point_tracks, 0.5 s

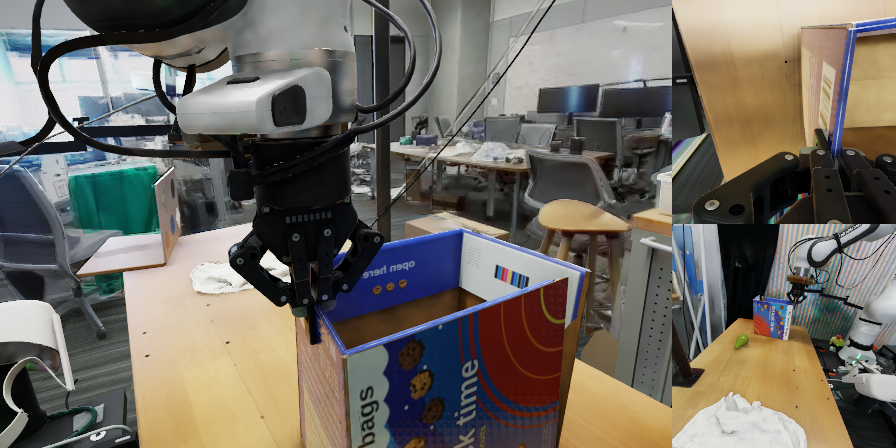R -19 89 341, 5 96 29, 95 -13 27, 3. Camera 393, -5 -95 -30
0: (304.0, 191.3, 0.305)
1: (300.8, 328.0, 0.337)
2: (326.6, 322.6, 0.344)

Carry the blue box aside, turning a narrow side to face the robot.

0: (304.5, 191.6, 0.305)
1: (278.4, 333.1, 0.332)
2: (348.3, 318.4, 0.349)
